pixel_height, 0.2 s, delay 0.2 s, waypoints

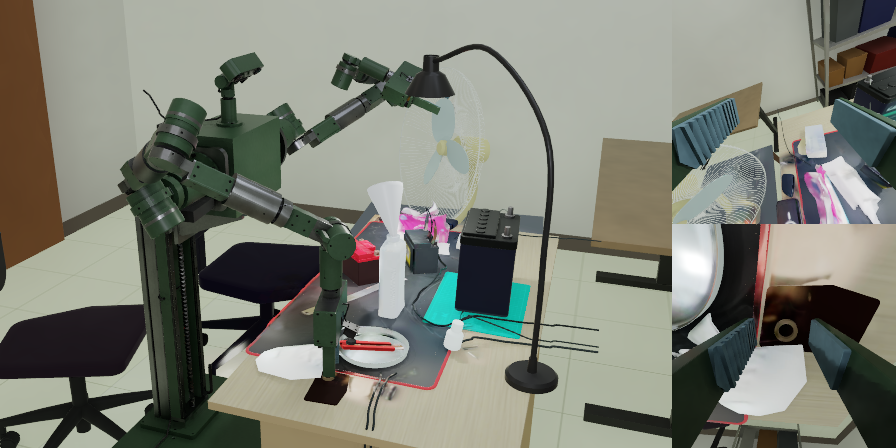R -10 772 1304, 0 100 -1, -15 -1 -99, 47. L 292 393 2078, 88 37 -29, -42 31 -85, 86. Camera 802, 0 34 94, 100 0 0

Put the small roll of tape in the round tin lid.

R331364029500500500499 L440101410500500500500
